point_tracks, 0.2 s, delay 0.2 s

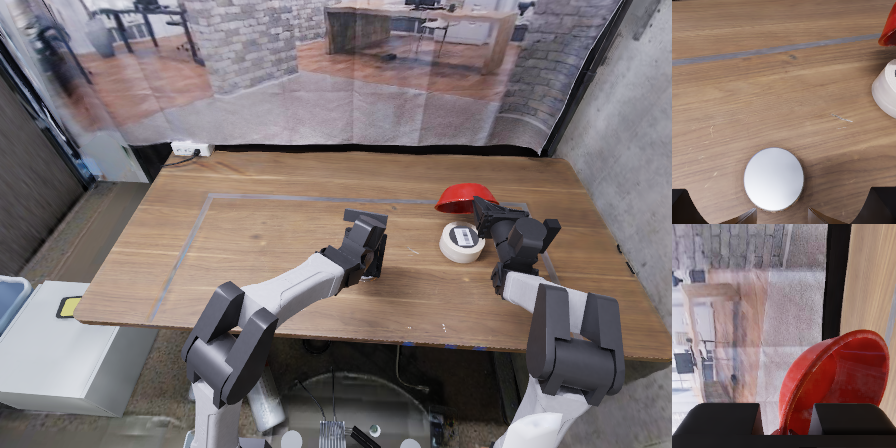R 345 -57 866, 6 -74 67, 0 68 74, 6. L 73 99 874, 26 -13 96, 96 18 -23, 44. Camera 824, -1 -66 -75
0: (487.1, 238.0, 0.785)
1: (477.6, 196.9, 0.857)
2: (474.5, 204.6, 0.876)
10: (355.5, 276.8, 0.759)
11: (377.9, 266.3, 0.866)
12: (352.8, 261.1, 0.881)

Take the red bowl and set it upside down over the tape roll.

0: (489.7, 251.7, 0.822)
1: (481.4, 207.6, 0.879)
2: (478.7, 212.2, 0.896)
10: (353.5, 281.6, 0.773)
11: (371.9, 275.2, 0.885)
12: (347.1, 269.8, 0.896)
